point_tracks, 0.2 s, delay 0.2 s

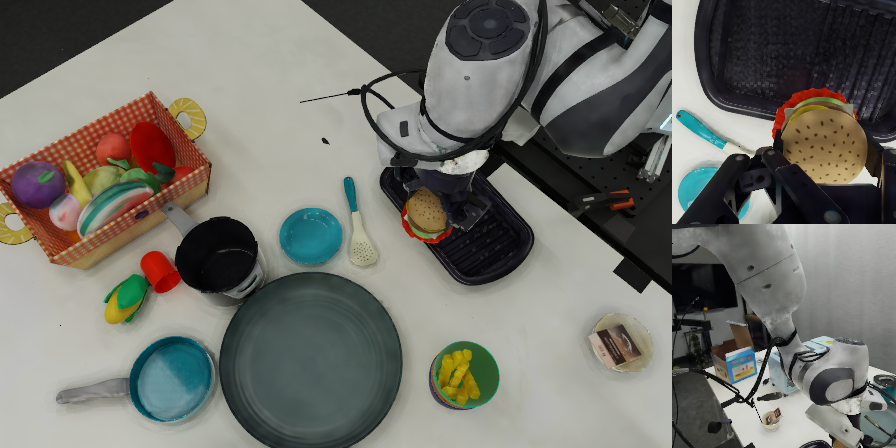R 137 -19 757, 2 43 90, 72 61 -31, 63. Camera 756, 1 -45 -89
0: (445.0, 166.3, 0.649)
1: (409.1, 193.5, 0.770)
2: (454.2, 228.5, 0.744)

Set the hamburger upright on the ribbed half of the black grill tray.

0: (509.4, 161.6, 0.647)
1: (465.3, 193.4, 0.765)
2: (504.6, 222.8, 0.744)
